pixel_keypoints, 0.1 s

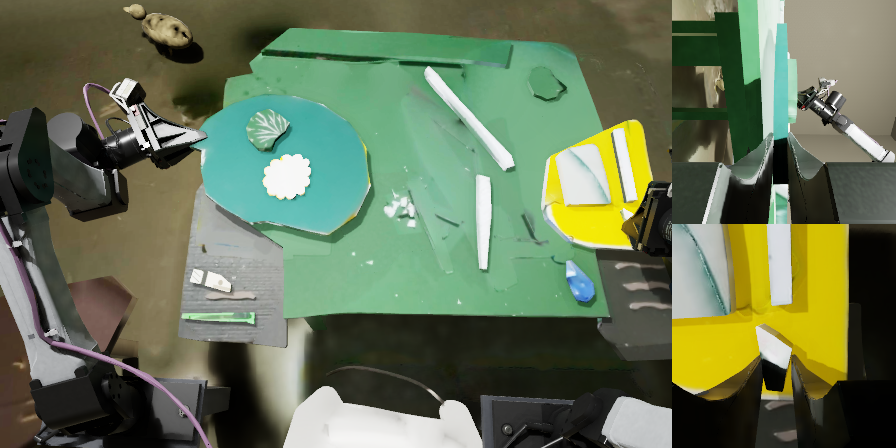R 456 1 719, 3 -36 93, 100 3 -2, 21. L -233 -150 805, 89 -44 13, -1 -31 -95, 9. Camera 714, -3 -31 -95

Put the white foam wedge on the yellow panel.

R842559510779509509802510510 L303418513367370518371378507
